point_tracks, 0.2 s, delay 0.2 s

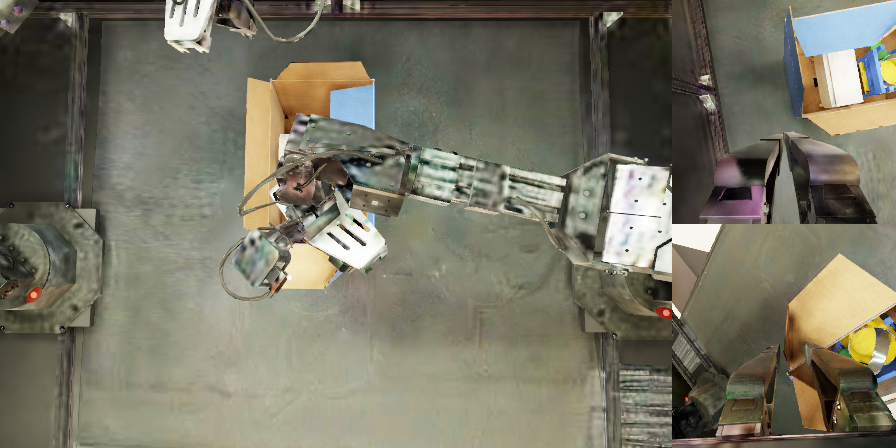R 9 45 661, 16 55 82, -67 -55 50, 21. L -102 -237 617, 41 18 89, -19 98 -11, 0. Camera 848, -1 -10 -99
0: (326.4, 205.3, 0.563)
1: (354.6, 269.6, 0.651)
2: (332.4, 250.6, 0.671)
10: (179.9, -40.7, 0.510)
11: (247.4, 31.3, 0.616)
12: (250.9, 15.4, 0.618)

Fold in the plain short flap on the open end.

0: (326.4, 205.2, 0.563)
1: (354.8, 269.6, 0.651)
2: (332.3, 250.4, 0.672)
10: (243.0, -23.0, 0.542)
11: (297.4, 41.0, 0.648)
12: (300.5, 25.7, 0.650)
